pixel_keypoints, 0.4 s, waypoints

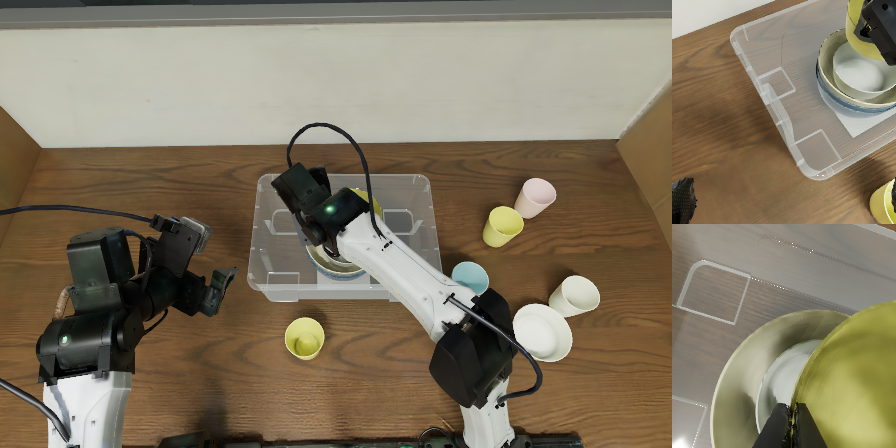R -22 -12 803, -2 -7 100, 95 -30 0, 3. L -205 60 647, 35 -28 89, 89 40 -22, 92. Camera 883, 1 -49 -87

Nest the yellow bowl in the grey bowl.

R479524559480518551488515550 L316604500403579499344533501
